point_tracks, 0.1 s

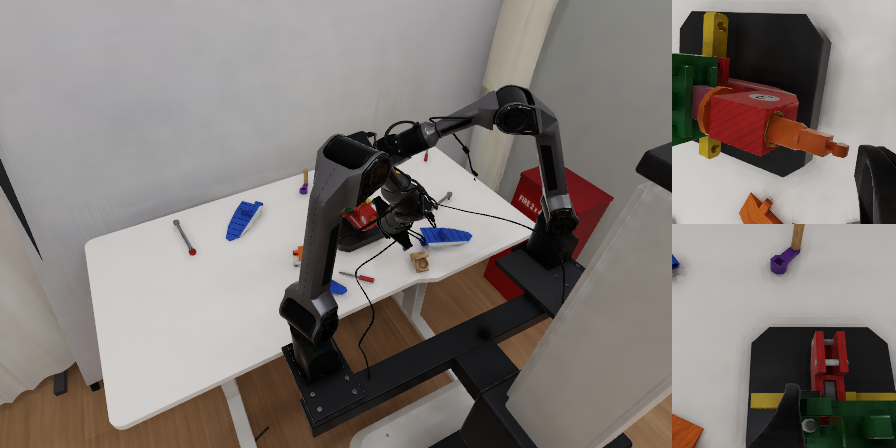R 48 -122 1106, -33 18 93, 86 -34 38, 74. L 126 16 1040, -12 26 96, 53 83 -16, 0. Camera 840, 0 -73 -68
0: (371.8, 165.0, 0.995)
1: (338.8, 184.3, 1.088)
2: (367.9, 173.9, 1.123)
10: (397.6, 217.5, 0.924)
11: (387.5, 233.5, 1.038)
12: (383.2, 227.0, 1.041)

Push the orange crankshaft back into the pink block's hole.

0: (371.7, 165.0, 0.994)
1: (340.7, 183.6, 1.090)
2: (366.1, 174.5, 1.121)
10: (397.6, 217.3, 0.927)
11: (387.8, 233.2, 1.040)
12: (383.5, 226.7, 1.043)
